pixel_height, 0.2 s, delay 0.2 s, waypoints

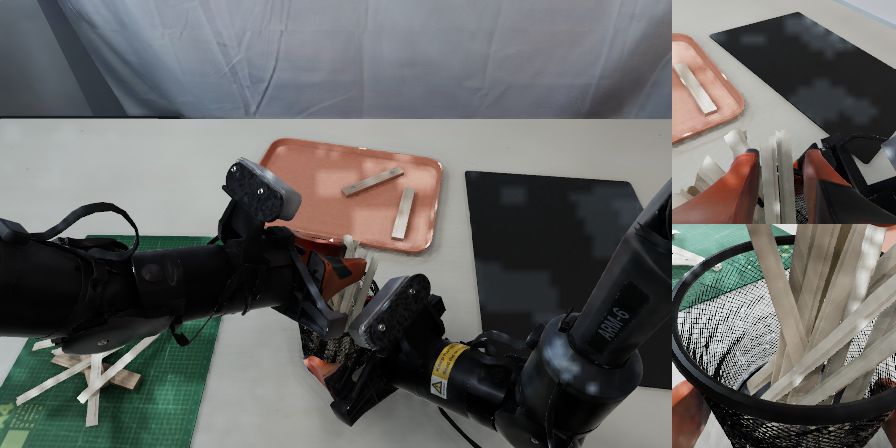R 5 447 265, -69 45 57, 64 1 77, 87. L 3 348 287, 77 42 48, 59 -15 -80, 21. Camera 483, -1 72 70, 100 1 0

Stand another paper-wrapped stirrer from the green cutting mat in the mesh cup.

R345333037500500500491 L343260137501499497501
